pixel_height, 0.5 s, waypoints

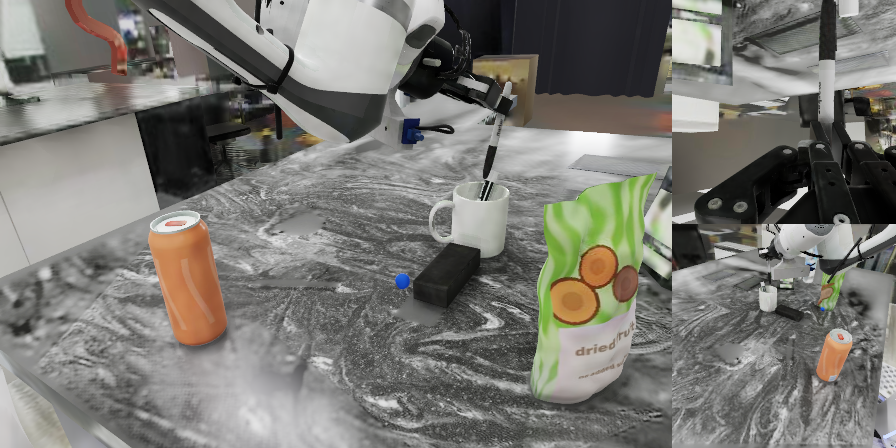R 213 142 648, 83 47 30, -34 -1 94, 10. Camera 365, -3 43 90, 100 8 0

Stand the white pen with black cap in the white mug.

R496137178499500500491
